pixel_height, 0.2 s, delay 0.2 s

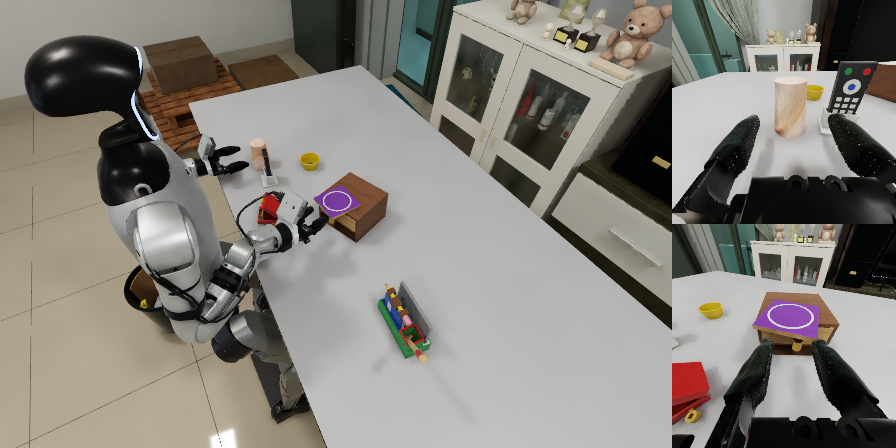R -44 622 588, 65 22 73, 75 -1 -66, 39. L -280 663 865, 89 1 45, 45 0 -89, 71. Camera 719, 0 74 67, 100 0 0

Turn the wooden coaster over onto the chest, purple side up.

R316218089502499499501 L241156056500500500501
